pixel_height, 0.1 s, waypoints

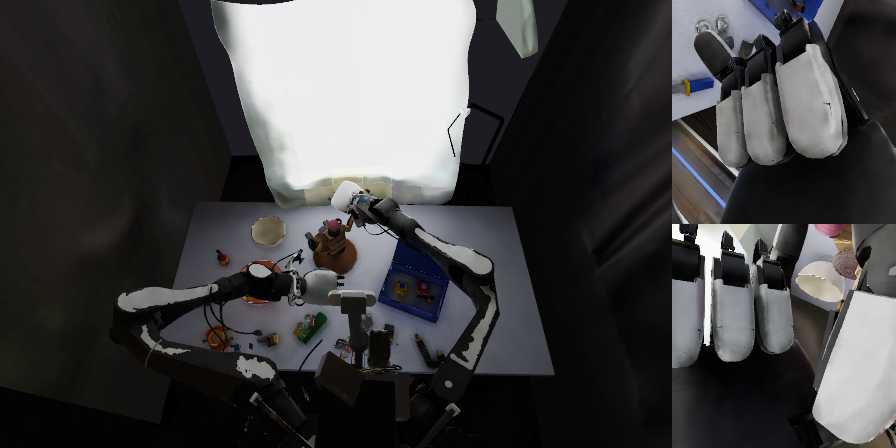R 38 1056 692, -12 99 -12, 65 -2 -76, 34, tips 33 104 75, 35 45 80, 22 77 10, 38 76 -3, 52 74 -17. L -65 1056 439, 0 100 0, 100 0 -6, 33, tips 32 -97 74, 33 -38 77, 21 -71 12, 36 -70 -1, 51 -70 -13. Camera 1200, -1 85 53, 100 2 0

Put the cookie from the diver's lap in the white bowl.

R355210177501501501507 L320289143500500500504t500501500i500499500
